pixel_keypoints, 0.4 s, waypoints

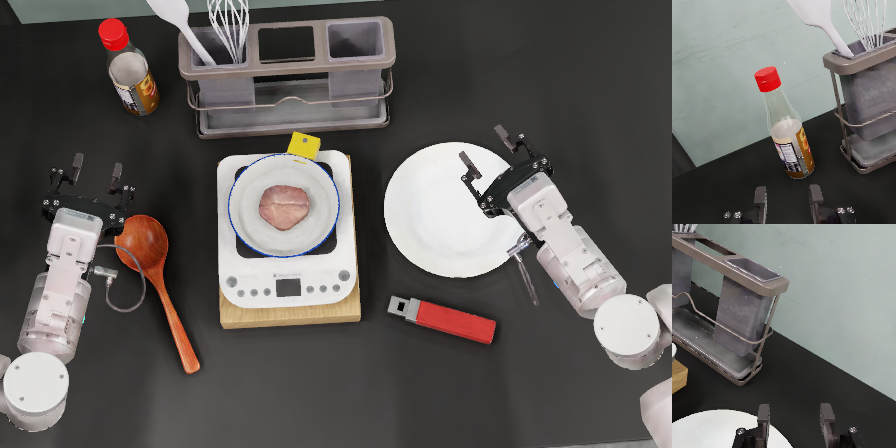R 170 -80 1003, -47 -74 48, 80 -59 -14, 41. L -267 -56 1001, 11 -87 48, 95 24 21, 35. Camera 1028, 0 -34 -94

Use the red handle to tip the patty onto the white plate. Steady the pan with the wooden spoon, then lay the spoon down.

R711578463611542483639478495 L299653478320513493273518497
